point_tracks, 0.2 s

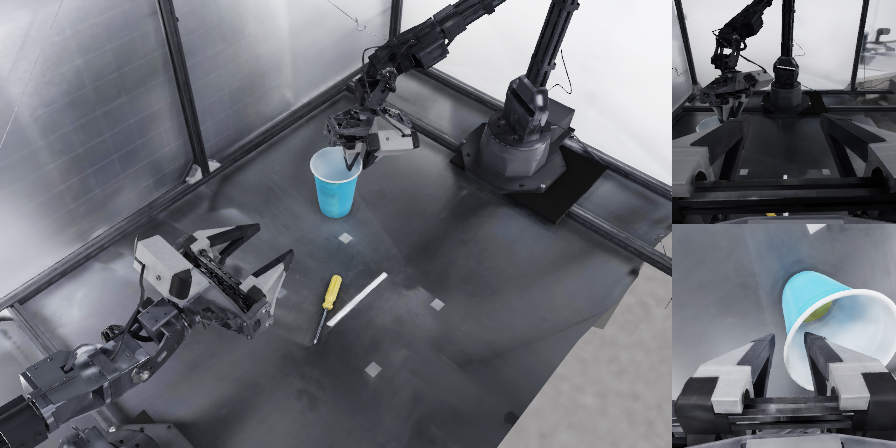R 40 -110 1158, -16 68 71, -94 12 -33, 24. L -84 24 775, 68 -58 46, 74 50 -46, 57. Camera 912, 0 -65 -76
0: (370.8, 112.4, 1.073)
1: (368.6, 163.6, 1.165)
2: (346.7, 165.8, 1.151)
10: (193.5, 305.0, 0.720)
11: (290.4, 259.9, 0.758)
12: (248.0, 228.1, 0.793)

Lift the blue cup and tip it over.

0: (370.9, 112.7, 1.073)
1: (368.8, 163.9, 1.166)
2: (347.1, 166.0, 1.151)
10: (193.6, 305.0, 0.720)
11: (290.5, 259.9, 0.758)
12: (248.1, 228.1, 0.793)
